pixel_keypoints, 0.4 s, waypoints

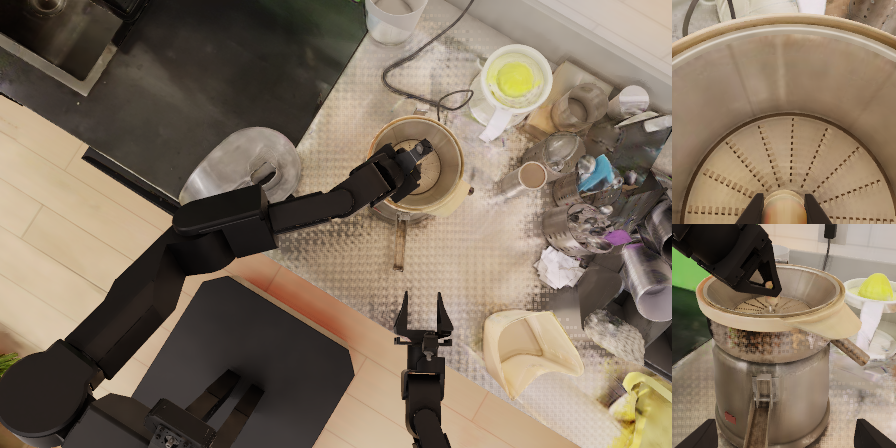R 166 141 1113, 4 -98 21, 100 4 -1, 59. L 157 -124 1172, 58 -32 75, 56 83 -8, 17. Camera 1392, 0 -9 -100

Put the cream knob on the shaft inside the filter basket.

R586706500564609500608611500 L547433507581420507572400507
